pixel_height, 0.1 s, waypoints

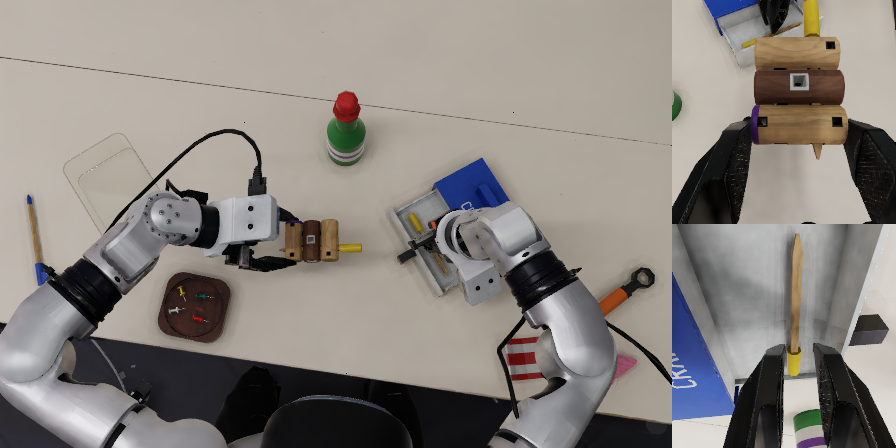R 132 932 223, -23 96 18, -86 -11 -50, 16. L -59 835 198, 78 62 1, 0 1 -100, 50. Camera 970, 0 97 25, 100 0 0

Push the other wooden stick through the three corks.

R431240029499501498499 L288240135499500500459
